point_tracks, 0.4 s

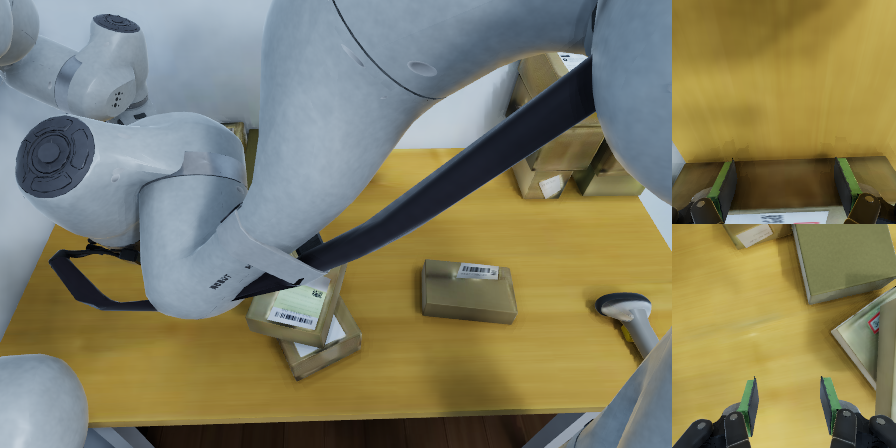R -225 37 693, -2 26 97, 99 16 -2, 58. L -438 -100 996, -26 64 72, 3 75 -66, 86. Camera 716, 1 -65 -76
0: (154.1, 229.4, 0.577)
1: (156.7, 245.2, 0.694)
2: (209.0, 253.9, 0.693)
10: (124.5, 132.1, 0.909)
11: (121.0, 194.5, 0.961)
12: (134.3, 159.6, 1.031)

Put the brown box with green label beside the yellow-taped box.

0: (172.0, 233.4, 0.541)
1: (173.8, 252.5, 0.657)
2: (228.1, 262.4, 0.653)
10: (134.0, 126.9, 0.897)
11: (130.7, 190.6, 0.949)
12: (142.1, 155.5, 1.019)
